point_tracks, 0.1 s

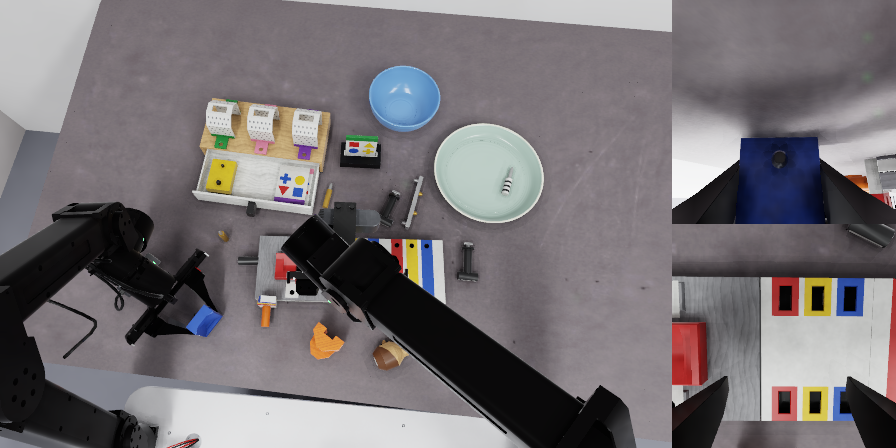R 17 80 702, 1 5 100, 100 2 -1, 72. L -220 158 725, 58 61 54, 58 -77 26, 44. Camera 763, 0 -31 -95
0: (348.0, 279.5, 0.582)
1: (317.8, 273.2, 0.702)
2: (375.3, 274.3, 0.702)
10: (144.1, 280.1, 0.660)
11: (215.5, 303.6, 0.734)
12: (190.3, 335.5, 0.717)

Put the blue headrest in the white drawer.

0: (347.8, 279.7, 0.582)
1: (317.8, 273.4, 0.703)
2: (375.0, 274.5, 0.702)
10: (140.2, 277.4, 0.646)
11: (204.6, 312.4, 0.714)
12: (196.4, 322.5, 0.709)
